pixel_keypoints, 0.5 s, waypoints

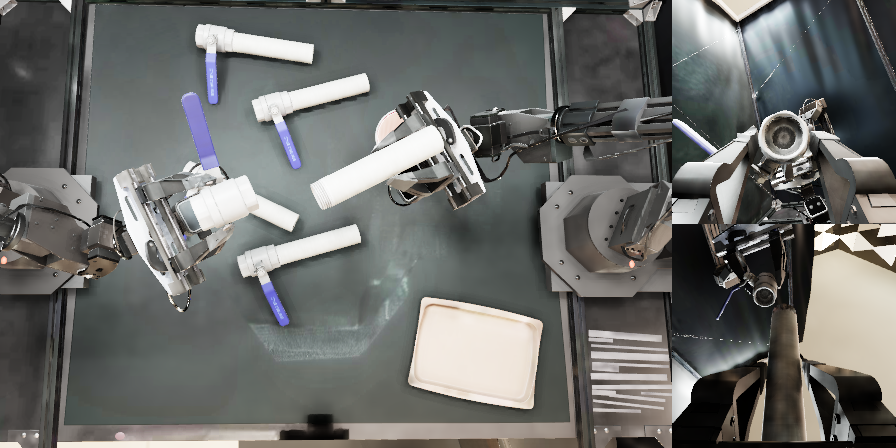R 57 -67 568, -77 27 -58, 46 87 -20, 32. L -126 -18 532, 84 -29 -47, 38 92 11, 43. Camera 863, 4 -15 -99

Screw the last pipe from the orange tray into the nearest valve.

R626302459554339458561364483 L330497478409428482402403505
